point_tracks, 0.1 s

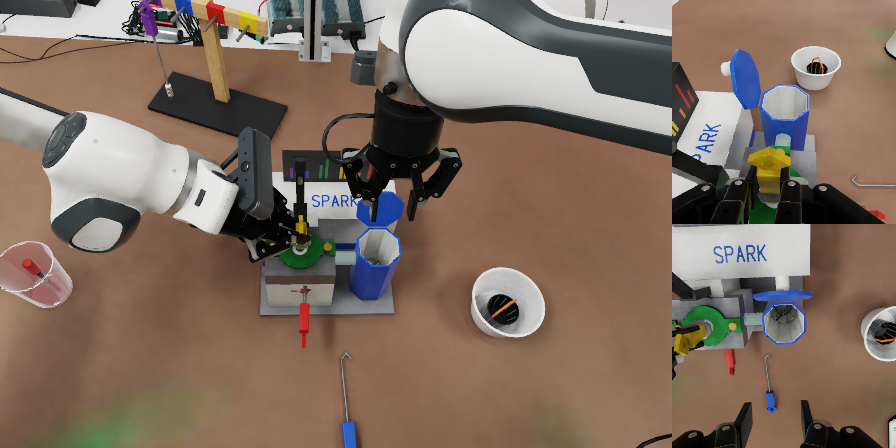R 72 -16 615, -4 69 72, 100 -1 6, 46. L -54 12 724, 72 27 64, 10 87 -48, 21. Camera 848, 7 -49 -87
0: (405.5, 134.1, 0.529)
1: (366.8, 211.7, 0.614)
2: (417.4, 211.5, 0.617)
10: (231.5, 209.0, 0.647)
11: (300.8, 244.0, 0.714)
12: (299.0, 220.3, 0.734)

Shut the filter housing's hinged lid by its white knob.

0: (393.3, 83.8, 0.610)
1: (362.4, 167.2, 0.677)
2: (408.0, 167.1, 0.681)
10: (231.5, 209.0, 0.647)
11: (300.4, 237.9, 0.719)
12: (299.5, 226.2, 0.729)
